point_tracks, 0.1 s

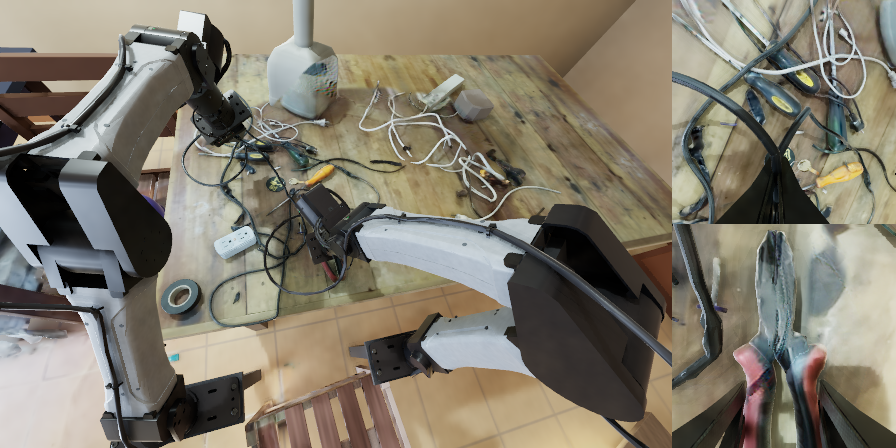R -26 53 594, -22 16 96, 93 -28 26, 48. L -228 -204 560, -3 7 100, 79 -61 7, 5. Camera 566, 11 -46 -88
0: (336.2, 241.1, 0.478)
1: (312.0, 249.7, 0.585)
2: (338.2, 241.3, 0.603)
10: (212.6, 106.9, 0.440)
11: (241.6, 132.7, 0.561)
12: (232.9, 138.9, 0.559)

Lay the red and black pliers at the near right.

0: (338.4, 233.6, 0.446)
1: (313.5, 243.6, 0.554)
2: (339.0, 235.5, 0.570)
10: (212.6, 106.9, 0.440)
11: (240.7, 133.3, 0.561)
12: (233.7, 138.4, 0.559)
